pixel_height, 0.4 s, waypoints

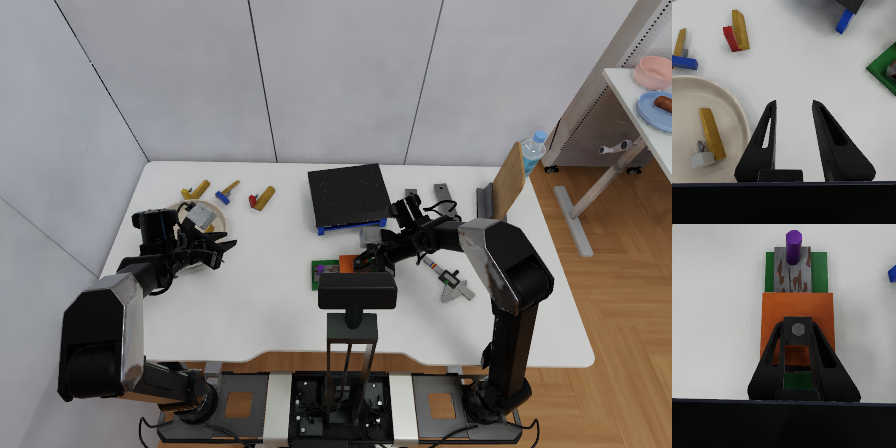R 64 793 412, -77 64 -4, -5 0 100, 22. L -243 732 444, 51 58 63, 79 -3 -61, 34. Camera 853, 1 83 56, 100 -1 0

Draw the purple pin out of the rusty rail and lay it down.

R359265060500500500478 L252245124507521493501
